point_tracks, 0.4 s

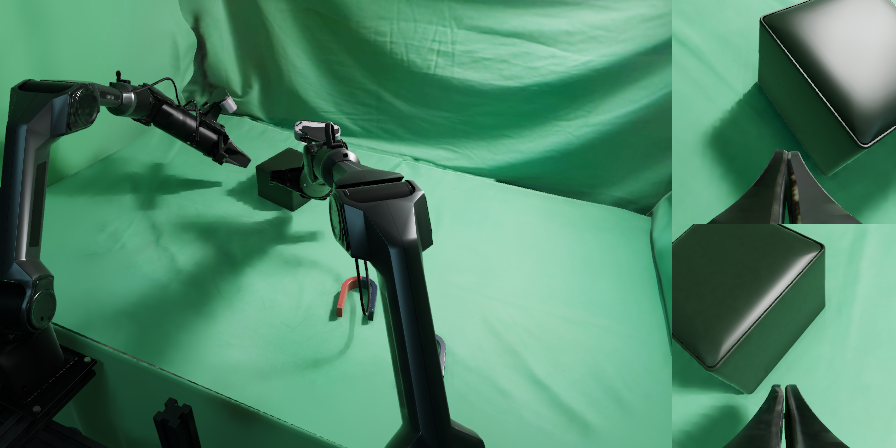R -46 -64 1072, -15 16 98, 98 12 13, 0. L -189 -131 1161, 74 42 52, 32 45 -83, 0. Camera 655, 1 -80 -60
0: (319.1, 174.6, 0.954)
1: (306.4, 189.3, 1.070)
2: (316.9, 190.7, 1.073)
10: (191.6, 129.7, 1.099)
11: (244.1, 161.4, 1.152)
12: (242.2, 157.9, 1.169)

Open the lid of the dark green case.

0: (306.7, 178.0, 0.976)
1: (295.2, 189.4, 1.092)
2: (305.6, 190.7, 1.095)
10: (204.7, 139.3, 1.088)
11: (255.9, 172.0, 1.143)
12: (255.0, 166.9, 1.159)
